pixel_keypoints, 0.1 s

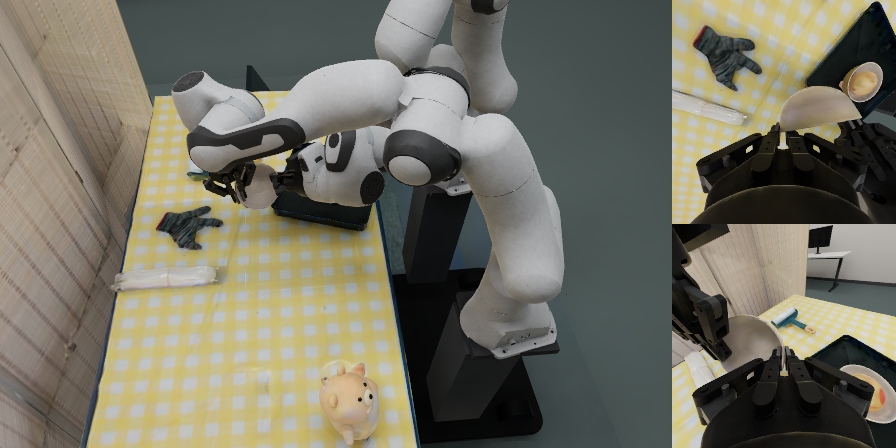R -146 -117 1293, -68 -13 73, 68 -51 54, 5. L -234 -70 1250, 16 63 76, 88 -43 18, 9. Camera 1142, 0 -62 -79

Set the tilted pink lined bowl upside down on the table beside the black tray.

R472436499439433501444428498 L389403502407455501400461502
